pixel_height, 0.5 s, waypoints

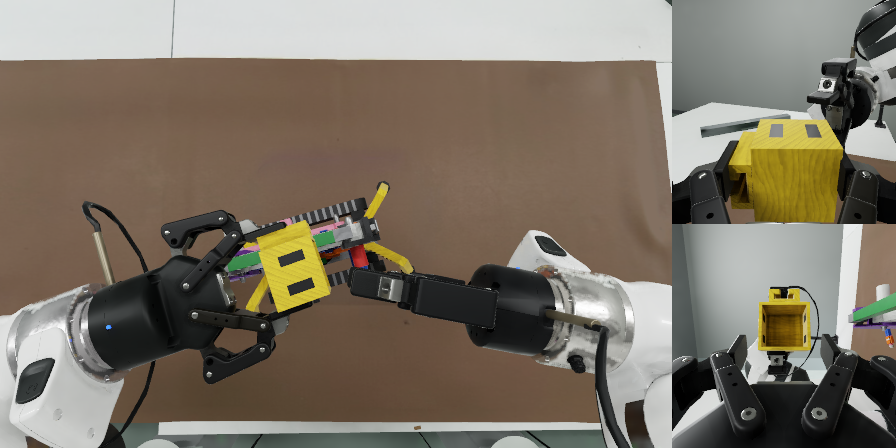R 19 318 -15, -98 0 18, 0 100 0, 72. L -37 309 -1, 94 -1 34, 34 0 -94, 68. Camera 748, 0 99 11, 100 0 0

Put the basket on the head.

R327272431499500499499 L293265439500500500460
